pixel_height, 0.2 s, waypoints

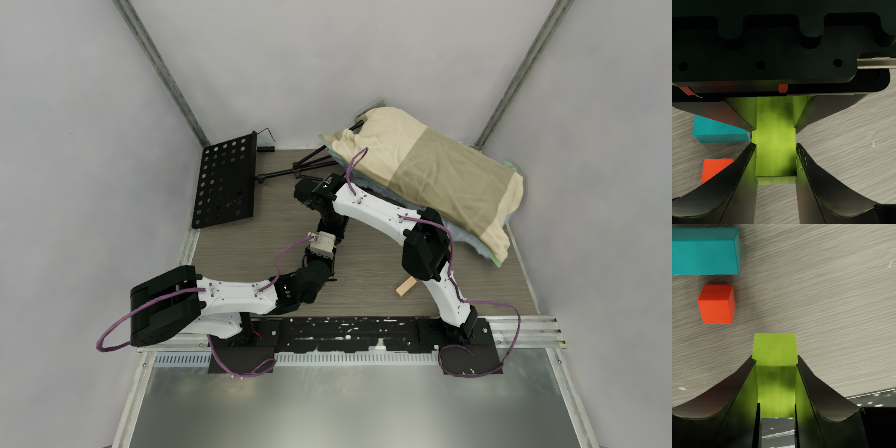R -32 746 363, 7 99 15, 94 -1 -33, 24. L -41 744 336, 32 27 91, 94 1 -33, 24. Camera 854, -3 87 49, 100 3 0

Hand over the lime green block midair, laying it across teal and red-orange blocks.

R333241107500500500532 L329249109500499500476
